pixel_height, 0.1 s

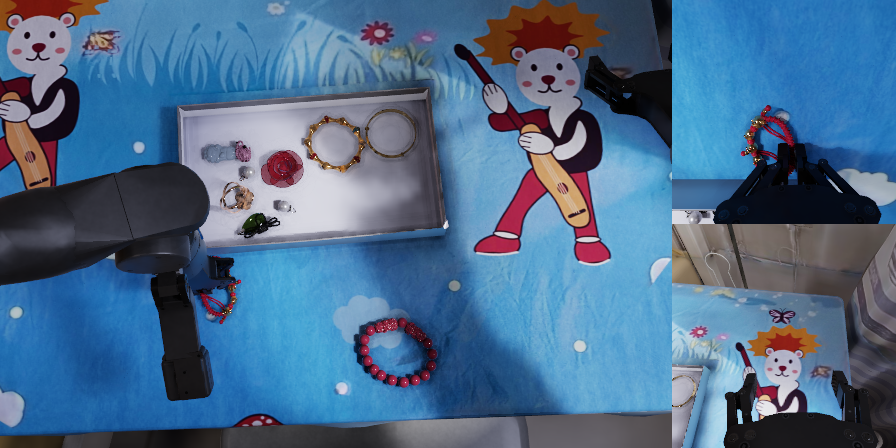R 287 692 369, -10 56 82, 99 -3 15, 72. L -153 897 193, 0 100 0, -99 0 -10, 6. Camera 906, 0 96 29, 100 0 0

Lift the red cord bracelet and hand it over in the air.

L202287008500500500494
